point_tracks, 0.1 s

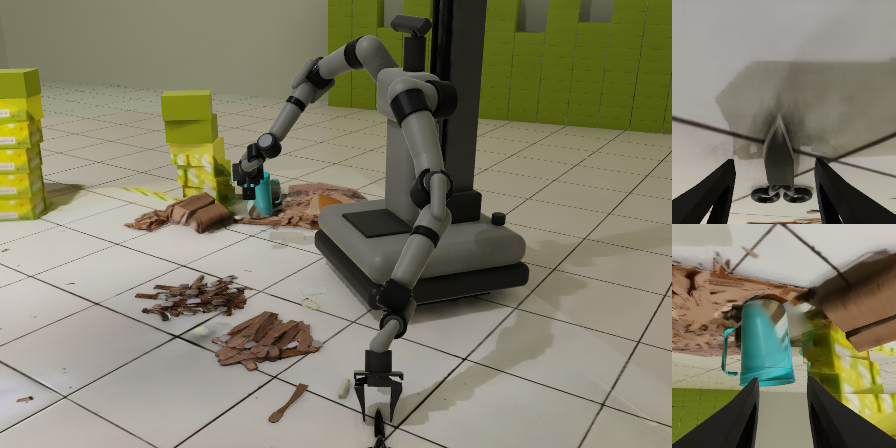R -297 -132 2327, -8 47 88, -99 5 -12, 30. L 86 398 1415, -3 99 -13, 100 2 -4, 51. Camera 876, 0 -94 -34
0: (247.7, 166.0, 2.221)
1: (256.3, 185.0, 2.330)
2: (241.4, 185.6, 2.324)
10: (378.5, 357.3, 1.431)
11: (394.7, 416.7, 1.414)
12: (360.4, 415.7, 1.416)

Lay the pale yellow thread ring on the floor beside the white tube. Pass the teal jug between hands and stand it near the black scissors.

0: (260.2, 167.0, 2.282)
1: (269.8, 183.4, 2.393)
2: (255.5, 184.0, 2.390)
10: (379.8, 356.1, 1.431)
11: (396.6, 415.5, 1.414)
12: (361.7, 414.6, 1.416)
